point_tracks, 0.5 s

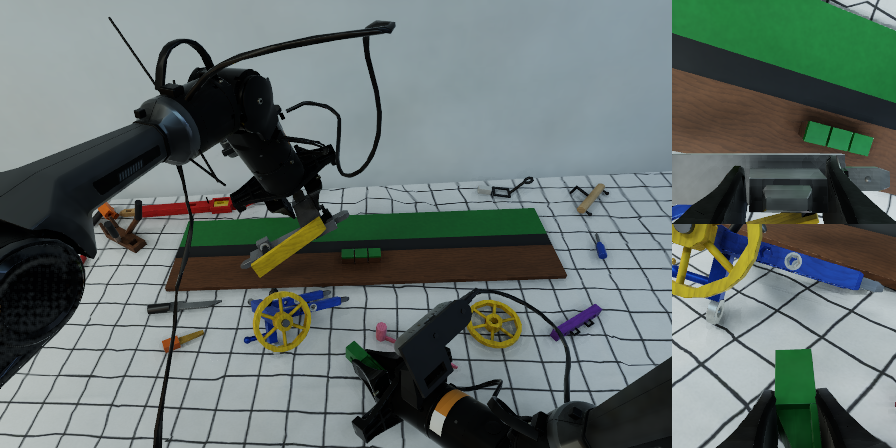R 36 175 537, -60 -16 78, 75 -44 49, 15. L -48 -28 605, 25 44 86, 90 -44 -4, 31. Camera 550, -5 -72 -70
0: (440.0, 410.5, 0.443)
1: (354.4, 371.2, 0.528)
2: (374.5, 354.5, 0.546)
10: (269.6, 155.6, 0.501)
11: (318.2, 196.4, 0.604)
12: (286.3, 212.3, 0.606)

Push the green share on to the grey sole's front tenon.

0: (449.3, 315.9, 0.467)
1: (359.2, 290.9, 0.539)
2: (368.0, 293.3, 0.554)
10: (256.0, 163.8, 0.513)
11: (323.5, 209.8, 0.589)
12: (301.8, 208.0, 0.614)
